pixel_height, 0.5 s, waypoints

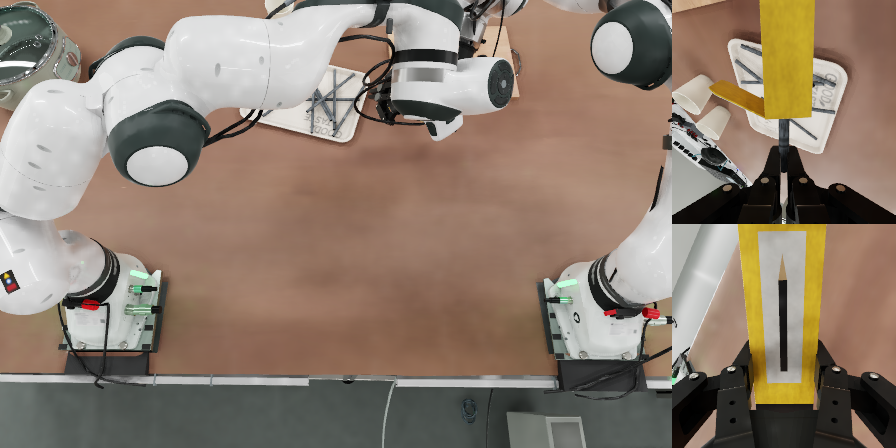R 219 915 602, -30 49 -82, -43 70 57, 45. L 77 821 601, -47 74 49, -27 40 -87, 7. Camera 1028, -1 94 35, 100 1 0

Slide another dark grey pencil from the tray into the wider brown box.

R434119112500501500460 L382098200502500499515
